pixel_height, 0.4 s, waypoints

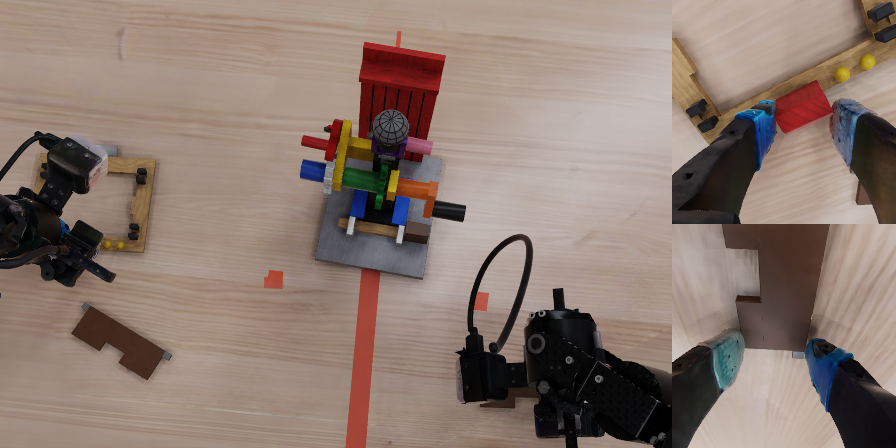R 231 896 137, 26 97 -1, 0 2 100, 34. L -271 885 288, 13 97 21, 86 0 -51, 29. Camera 909, 0 94 33, 100 0 0

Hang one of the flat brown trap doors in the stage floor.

R568388028503500502466 L078241040500500500471
